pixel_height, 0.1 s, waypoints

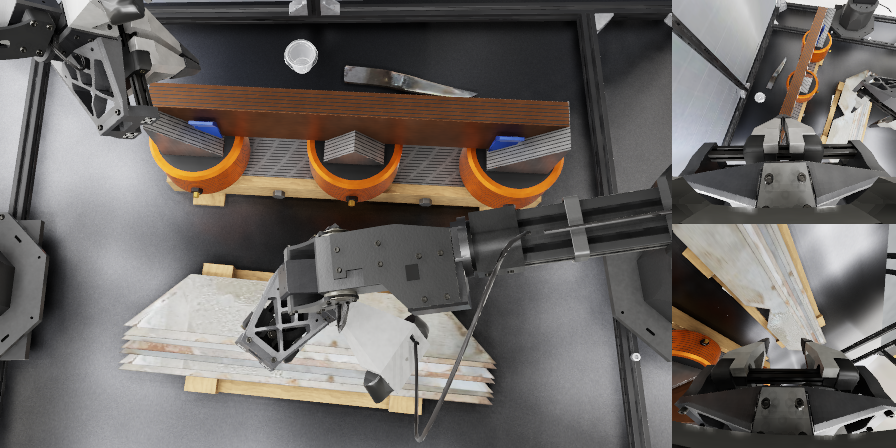R -64 673 83, -28 96 -4, -57 -20 -80, 56. L -153 531 308, 61 75 25, 29 8 -95, 0. Camera 805, -1 97 26, 100 1 0

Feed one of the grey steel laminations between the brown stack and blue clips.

R284320126504480492499 L189064276500500500500
